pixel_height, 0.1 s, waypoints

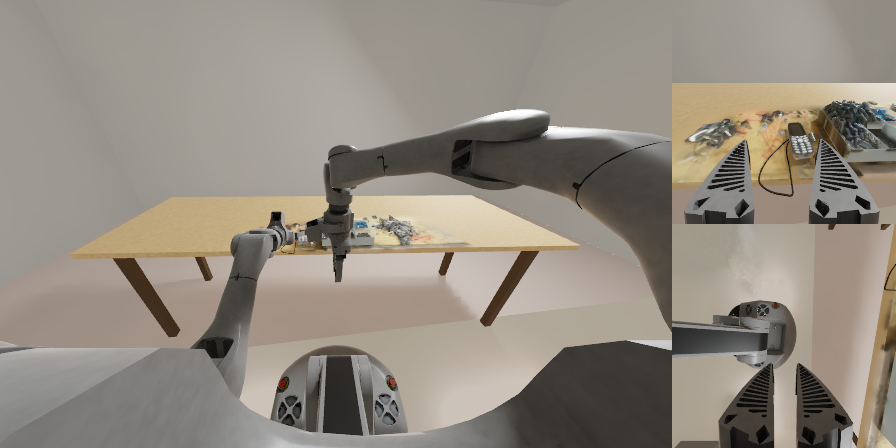R 8 459 484, 0 100 0, -12 0 99, 41. L -213 462 750, 0 45 89, 100 -1 1, 119. Base. Camera 554, 0 48 88, 100 -1 0

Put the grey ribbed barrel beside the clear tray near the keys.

R337273095499501500501 L290233091 B510503500
